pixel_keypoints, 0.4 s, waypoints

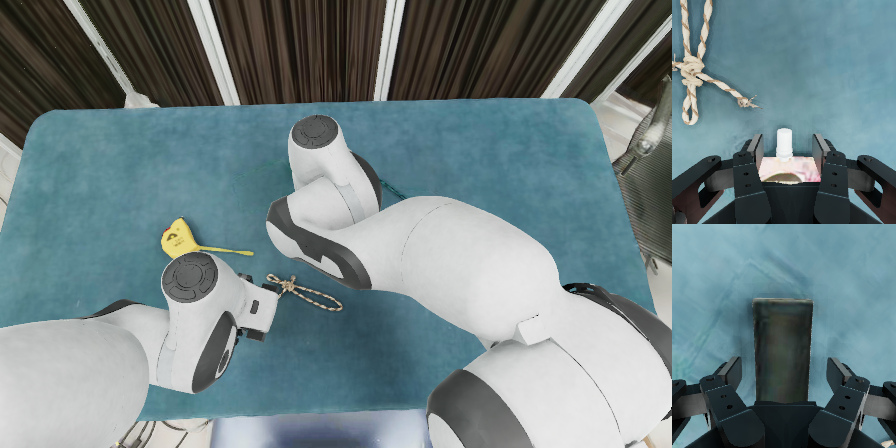R -31 -8 920, 0 39 92, 62 72 -30, 74. L -183 183 840, 0 36 93, -23 91 -35, 44. Camera 878, 0 -36 -93

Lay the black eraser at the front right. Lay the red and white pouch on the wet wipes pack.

R484457507472468507499518507 L396619514405657513414615511
